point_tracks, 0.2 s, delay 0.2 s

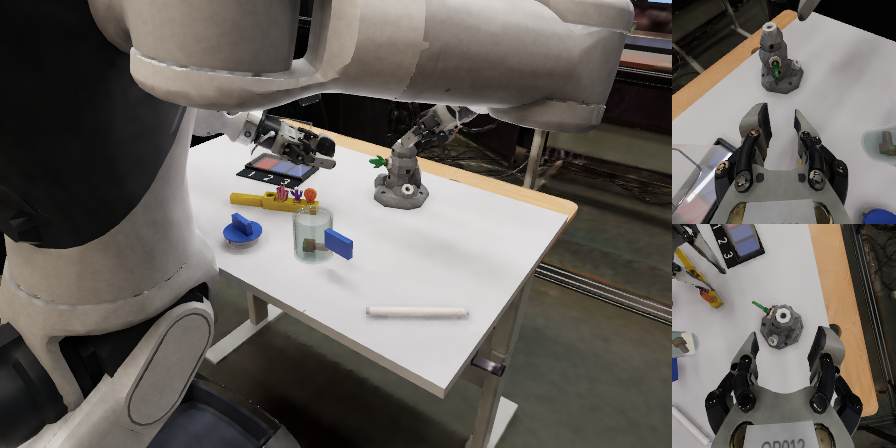R 152 -156 944, -45 33 83, 76 -34 55, 71. L -10 -121 964, 89 35 29, 6 55 -83, 31. Camera 490, 0 -85 -53
0: (462.0, 104.4, 0.844)
1: (401.7, 144.9, 0.919)
2: (435.5, 132.3, 0.969)
10: (270.8, 133.7, 0.929)
11: (331.2, 165.5, 0.943)
12: (329.9, 153.2, 0.986)

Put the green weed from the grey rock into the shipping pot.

0: (461.3, 104.1, 0.845)
1: (400.8, 144.4, 0.920)
2: (435.0, 131.8, 0.970)
10: (282.0, 140.9, 0.936)
11: (345.5, 164.9, 0.947)
12: (341.4, 152.1, 0.994)
